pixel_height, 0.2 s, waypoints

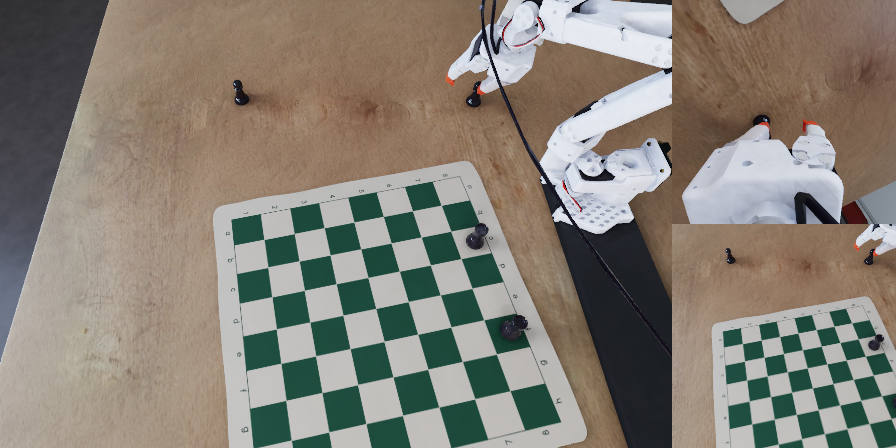R 168 435 453, -18 94 28, -93 -26 28, 34. Camera 493, -2 88 48, 100 3 0

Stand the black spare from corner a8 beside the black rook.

R481076058503501498499
